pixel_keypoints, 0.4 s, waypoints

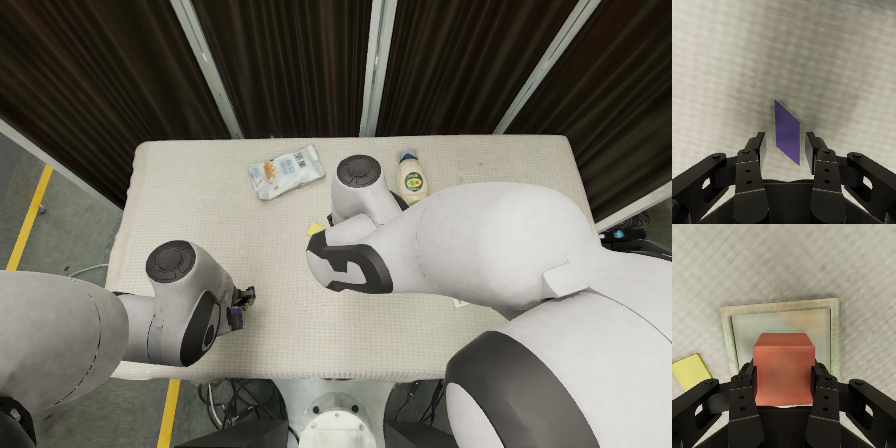R 37 51 875, 1 41 91, 73 62 -29, 41. L -229 185 829, 1 40 91, -97 21 -8, 36. Camera 866, -1 -40 -92

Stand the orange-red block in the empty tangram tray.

R518501500512527494519536507 L382609520386632517411623517
